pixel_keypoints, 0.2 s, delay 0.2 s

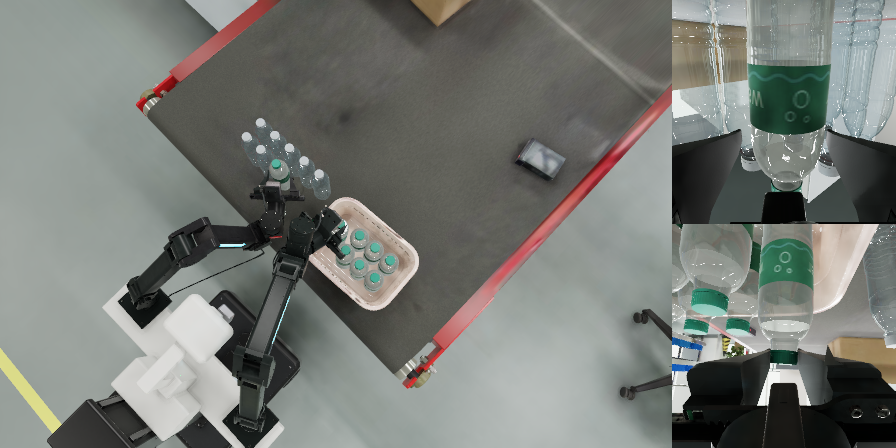R 10 1 1280, 63 -40 67, -66 -72 20, 28. L -179 -156 1415, 5 -97 25, -100 -5 4, 67. Camera 1488, 0 -23 -97

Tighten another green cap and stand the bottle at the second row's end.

R468538409497502416491495411 L431494447426433449456443447
